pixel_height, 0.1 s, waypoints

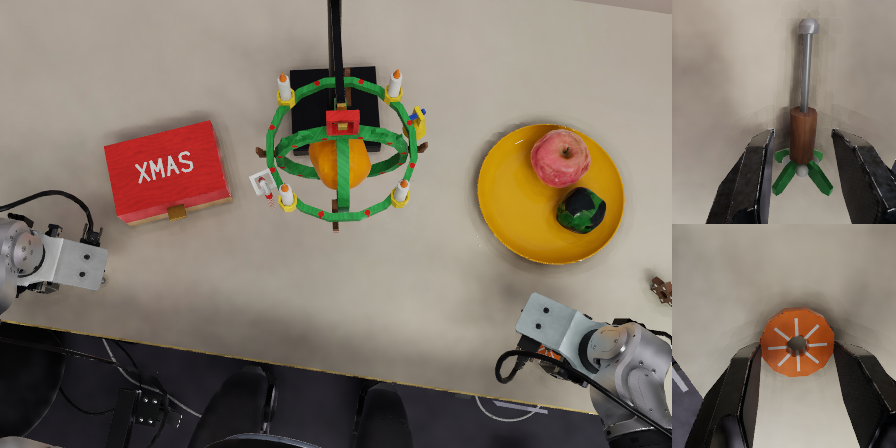R 272 814 39, -16 98 9, 49 0 87, 39. L -356 803 135, -6 100 0, -16 -1 -99, 32. Camera 828, 0 97 24, 100 0 0

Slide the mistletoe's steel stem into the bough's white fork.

R553347015499500500461 L059272018501501501501
